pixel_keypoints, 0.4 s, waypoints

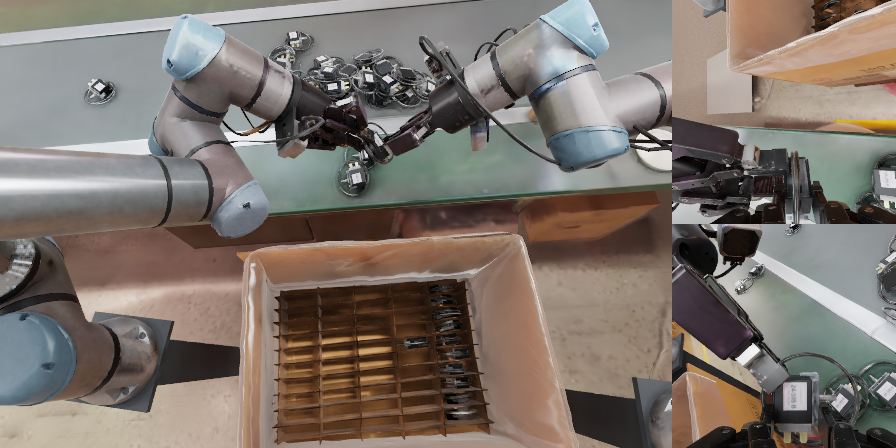R 91 -137 628, -66 31 68, 46 -55 70, 39. L 46 -148 618, 74 20 64, -67 32 67, 23. Camera 737, -6 -36 -93

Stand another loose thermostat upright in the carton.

R663273364590364382591318384 L467369282516423326527422349
